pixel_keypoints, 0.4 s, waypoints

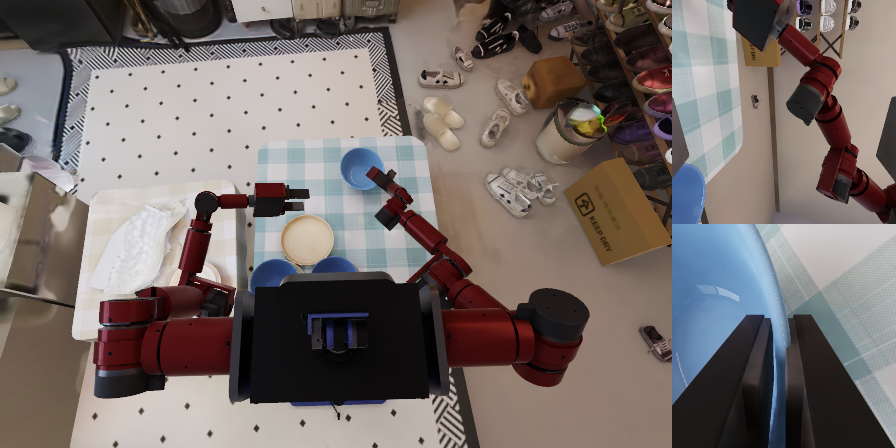R 163 -167 1390, -18 -30 94, 76 56 32, 4. L -103 -73 1133, 96 -3 29, 26 -36 -90, 78. Camera 1328, 0 -35 -94

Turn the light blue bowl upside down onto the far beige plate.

R557444460545432464546435461 L427466500469453496464475504
